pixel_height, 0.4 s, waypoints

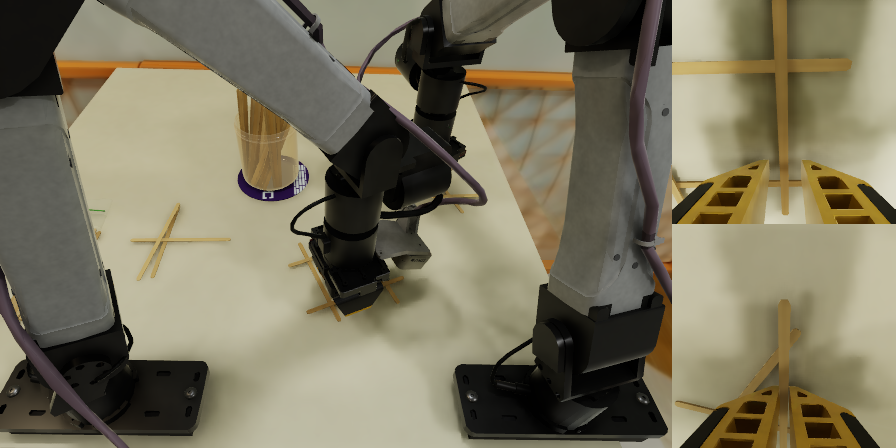R 147 436 512, 0 100 -1, -61 1 79, 4. L 23 439 297, -1 100 -1, 41 0 -91, 19. Camera 454, 2 72 69, 100 -3 0

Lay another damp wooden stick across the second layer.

R424139083502500500497 L349285031503500495501
